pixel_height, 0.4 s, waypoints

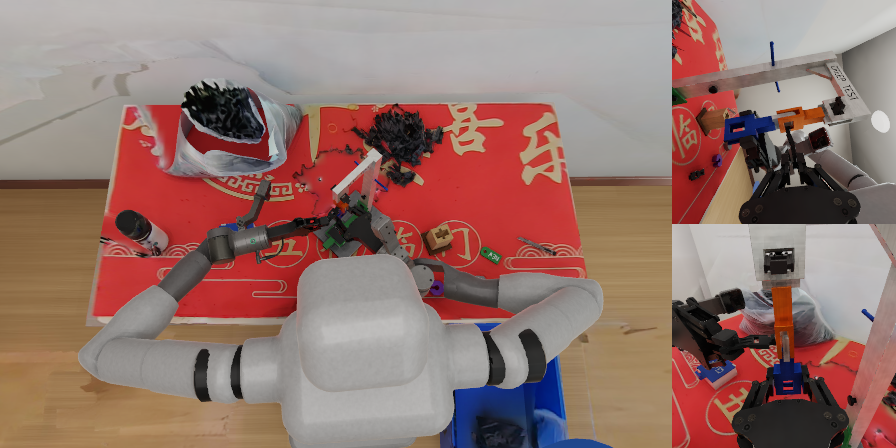R 10 1003 365, -71 8 70, 70 0 71, 32. L -27 953 325, 97 -10 22, -8 -99 -10, 10. Camera 1200, 0 95 32, 100 0 0

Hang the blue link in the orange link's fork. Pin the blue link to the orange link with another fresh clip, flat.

R341213197500500500468 L327220246500500500490
